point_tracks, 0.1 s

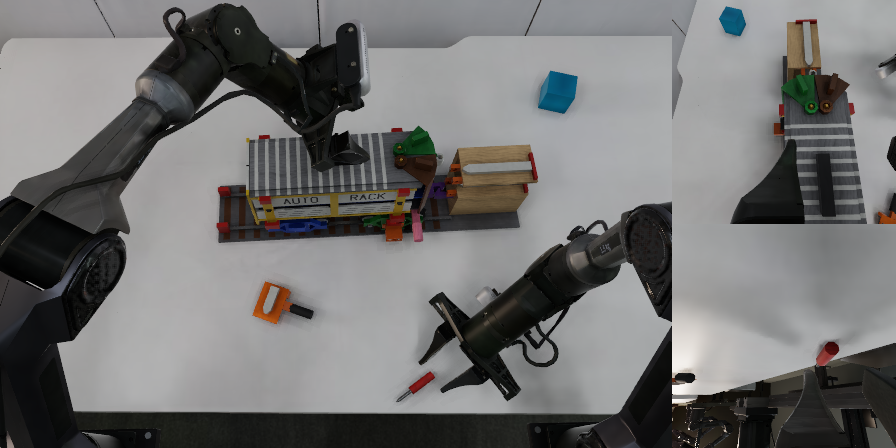R 149 211 784, -58 65 49, 58 75 -32, 40. L 25 -122 697, 64 26 72, 6 92 -39, 73. Camera 845, -1 -38 -92
0: (500.0, 323.9, 0.725)
1: (426.3, 353.3, 0.794)
2: (453.0, 388.4, 0.774)
10: (290.2, 87.4, 0.611)
11: (358.5, 160.9, 0.679)
12: (353.2, 98.8, 0.716)

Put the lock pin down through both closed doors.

0: (494.7, 327.5, 0.732)
1: (422.7, 355.5, 0.802)
2: (448.6, 390.2, 0.783)
10: (290.2, 87.4, 0.611)
11: (358.5, 161.0, 0.679)
12: (353.2, 98.7, 0.716)
